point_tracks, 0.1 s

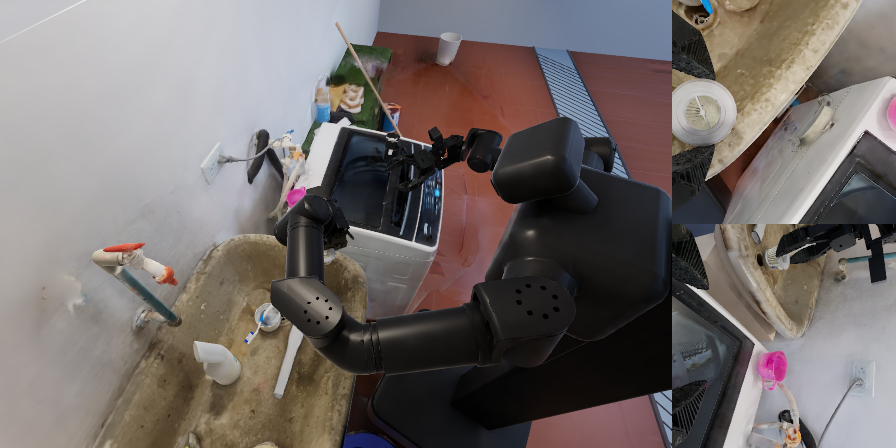R 178 -149 1101, -90 41 12, -28 -77 57, 84. L -34 92 992, -11 42 90, 92 -31 25, 62. Camera 1018, 0 -61 -79
0: (419.1, 166.2, 1.087)
1: (392.6, 191.9, 1.072)
2: (381.6, 171.1, 1.131)
10: (328.4, 239.0, 0.883)
11: (337.2, 249.0, 1.002)
12: (312.9, 257.7, 0.981)

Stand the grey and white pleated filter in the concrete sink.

0: (424.1, 159.9, 1.133)
1: (397.2, 183.5, 1.122)
2: (388.0, 163.5, 1.182)
10: (319.7, 261.8, 0.890)
11: (324.0, 271.0, 1.004)
12: (311.6, 275.6, 0.994)
